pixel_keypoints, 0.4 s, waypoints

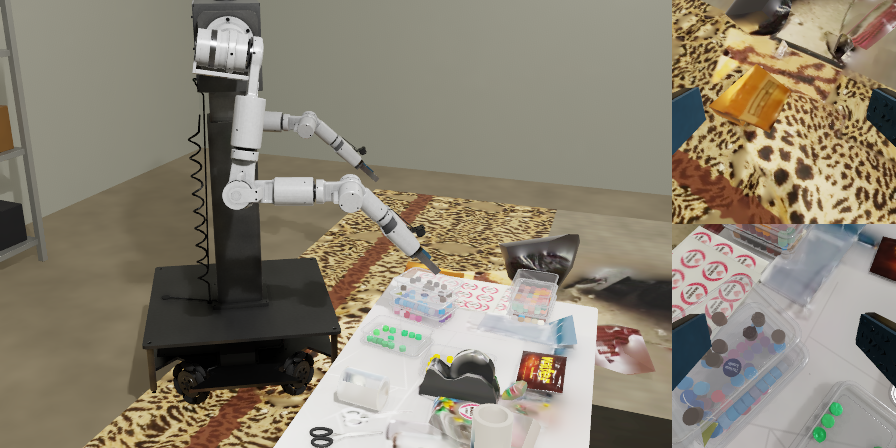R 253 103 1978, 69 64 35, 15 35 -93, 83. L 134 -184 2732, 73 60 33, 16 31 -94, 94. Base. Camera 968, 0 -94 -34

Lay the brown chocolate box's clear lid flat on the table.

R567507515587555500587569524 L513396500539432500533421500
